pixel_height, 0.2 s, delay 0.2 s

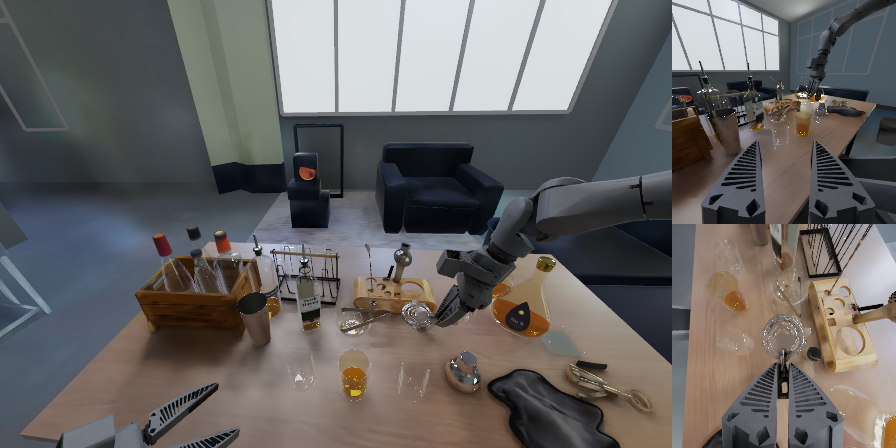R 275 554 447, -29 95 9, 26 -1 97, 17. L -222 527 225, 70 34 63, 67 0 -74, 91. Base. Camera 696, -1 50 87, 100 1 0

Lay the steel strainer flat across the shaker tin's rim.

R425316153500500501494 L221411169500500500501 B500500500
